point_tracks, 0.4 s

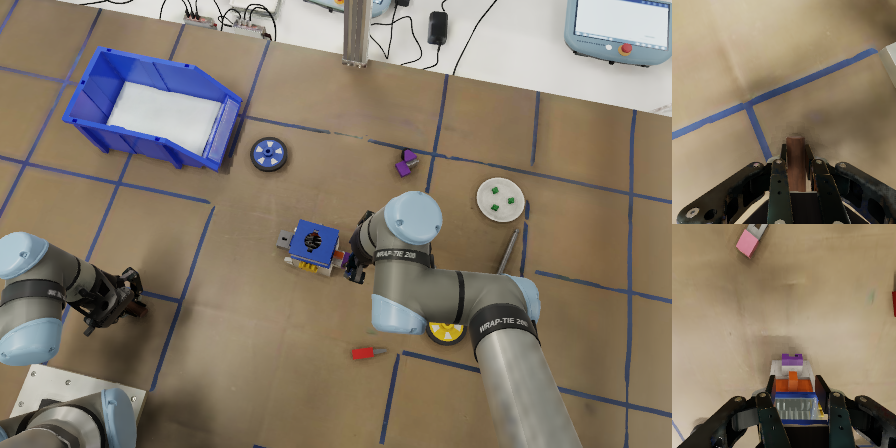R 32 62 888, -25 23 94, -27 92 -30, 49. L -430 180 939, 20 43 88, -58 78 -25, 22. Camera 972, 0 -31 -95
0: (371.0, 243.3, 0.776)
1: (356.0, 238.6, 0.899)
2: (347.3, 270.7, 0.878)
10: (97.7, 290.9, 0.834)
11: (128.9, 315.7, 0.934)
12: (142.6, 299.5, 0.945)

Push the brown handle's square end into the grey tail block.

0: (371.0, 243.2, 0.776)
1: (356.1, 238.6, 0.899)
2: (347.2, 270.8, 0.878)
10: (91.0, 288.4, 0.811)
11: (127.5, 309.6, 0.914)
12: (134.1, 301.7, 0.919)
